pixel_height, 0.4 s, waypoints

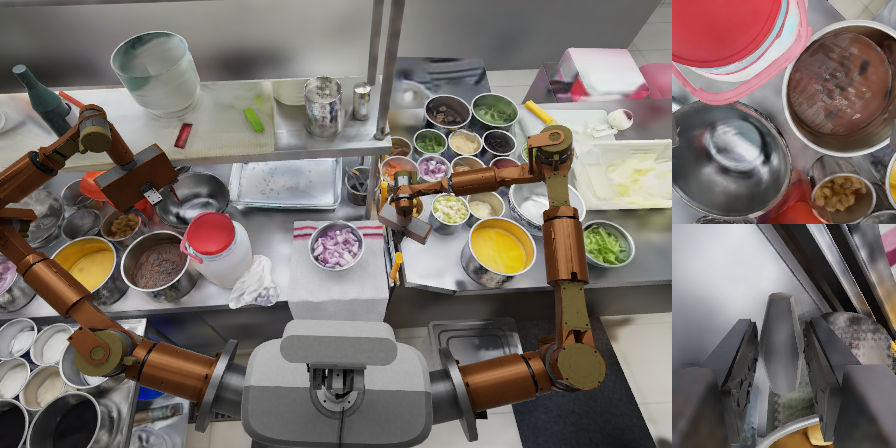R 222 1071 606, 17 95 26, -84 1 54, 16. L -448 816 536, 9 99 -10, -72 0 -69, 83. Camera 1154, 0 86 51, 100 0 0

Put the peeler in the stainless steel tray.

R404232095504516513485 L161208336500500500501
